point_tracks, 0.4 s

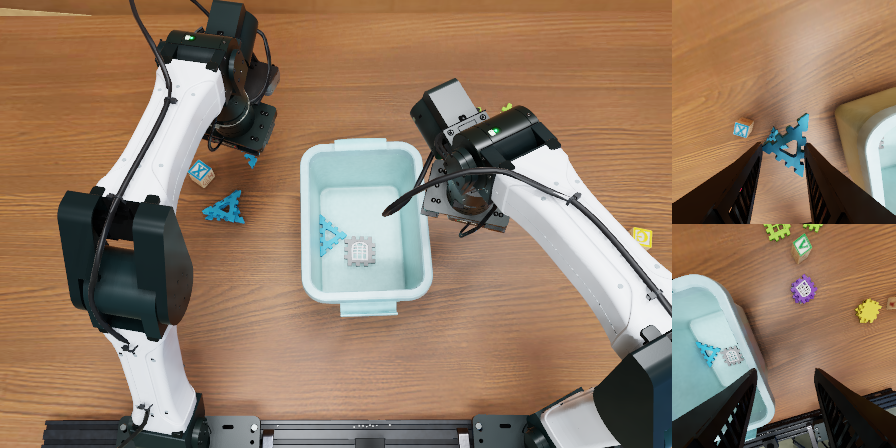R 174 -23 773, 14 17 98, 96 22 -18, 56. L -133 -125 856, 4 20 98, 94 31 -10, 41. Camera 896, -1 -34 -94
0: (472.9, 186.1, 0.656)
1: (436.7, 201.1, 0.780)
2: (492.6, 213.4, 0.767)
10: (229.6, 108.6, 0.739)
11: (266.2, 146.9, 0.853)
12: (228.3, 134.8, 0.859)

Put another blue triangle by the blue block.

0: (375.2, 183.1, 0.698)
1: (346.2, 219.0, 0.811)
2: (399.3, 221.5, 0.807)
10: (214.5, 117.0, 0.852)
11: (248.7, 155.0, 0.962)
12: (223.0, 139.1, 0.973)
